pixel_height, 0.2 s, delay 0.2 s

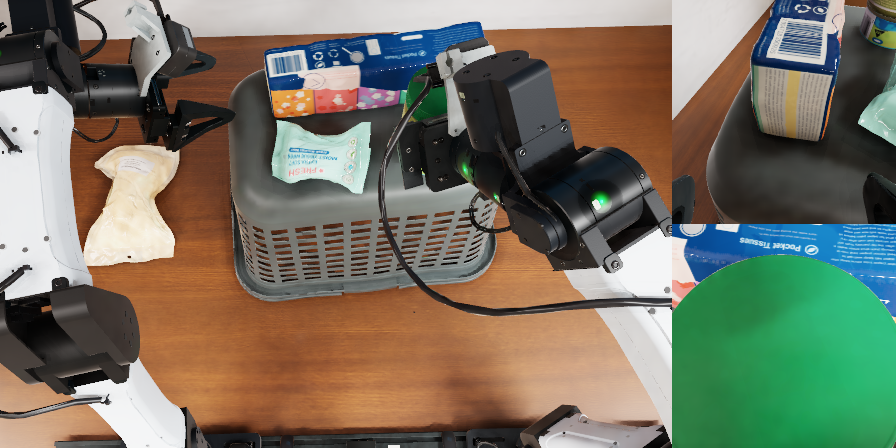R 111 537 323, -22 68 70, 95 0 30, 92. L -148 564 390, 84 44 31, 35 -1 -94, 78. Camera 895, -1 93 36, 100 1 0

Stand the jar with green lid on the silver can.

R464165375503501501501 L215089331500500500501
